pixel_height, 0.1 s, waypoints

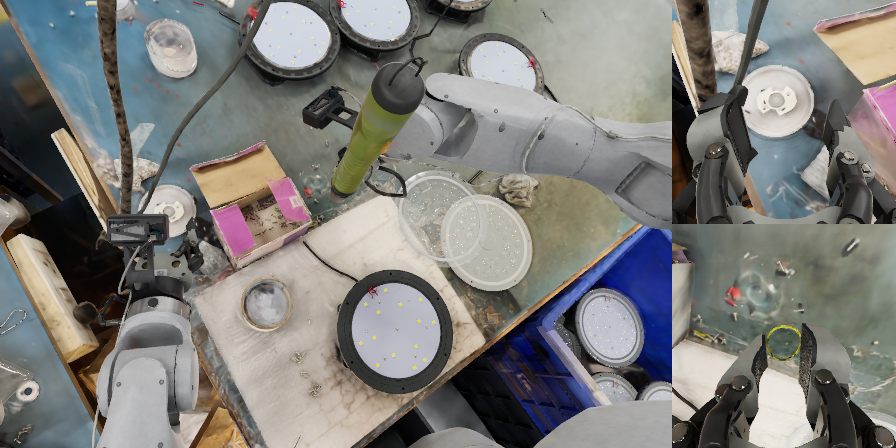R 150 703 323, -29 95 8, 63 13 76, 24. L -131 675 189, -9 43 90, 99 0 10, 53. Camera 748, 18 94 29, 98 -19 0

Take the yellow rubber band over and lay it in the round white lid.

R338166054496500503493 L169224090500509501498
